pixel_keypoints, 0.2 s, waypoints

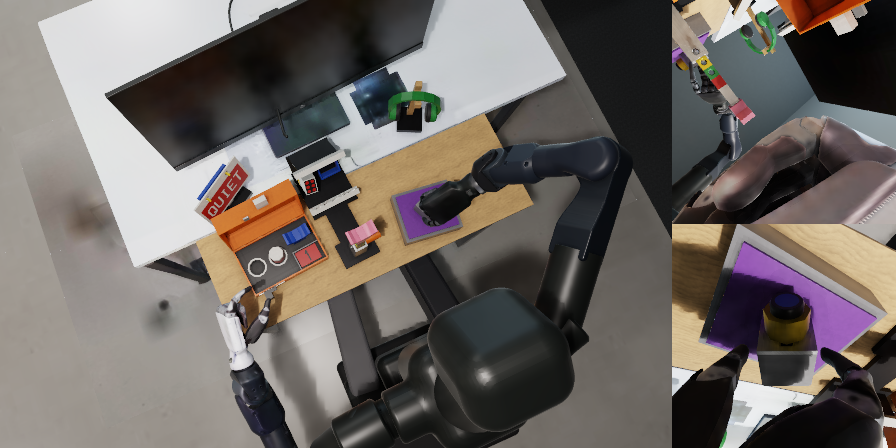R 244 -38 1399, -25 -4 97, -69 71 -14, 60, tips 17 81 174, 18 154 187, 0 92 117, -19 97 120, -36 104 117. L -173 157 1230, 59 -81 7, -72 -56 -41, 42, tips -4 88 165, -3 148 176, 10 97 113, 24 100 112, 41 104 109. Camera 1456, 0 -20 -98

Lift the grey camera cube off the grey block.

R614478505605458505582495504t500500500i500500500m500500500 L390673500412596501432616499t500500500i500500500l500500500
